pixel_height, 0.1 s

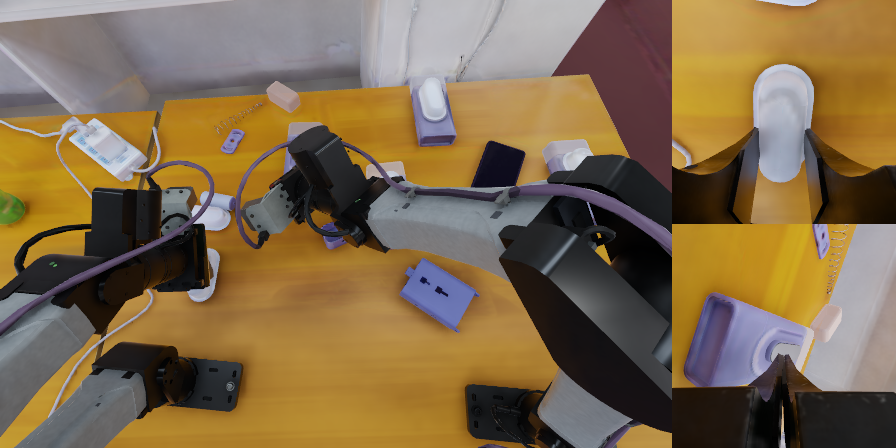R -97 495 321, -65 56 51, -32 -82 48, 0. L -270 536 144, -2 90 44, 100 1 2, 35. Camera 569, -4 92 39, 100 5 0

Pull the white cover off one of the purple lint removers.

R298172070500500499500 L199270029502500499483
